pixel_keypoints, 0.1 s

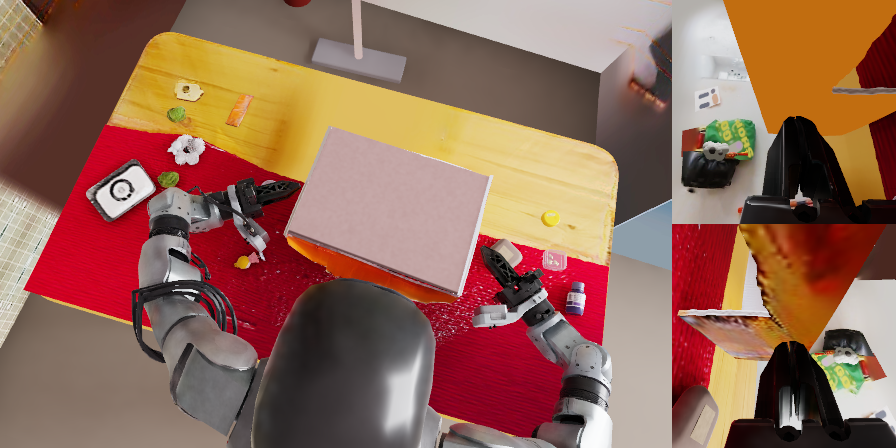R 248 45 715, -55 -78 29, 1 -35 -94, 0. L -72 -63 751, 96 -27 12, -2 35 94, 0. Camera 787, -1 -31 -95

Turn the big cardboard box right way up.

R691625501640537500643532500 L398475498467452496466446496
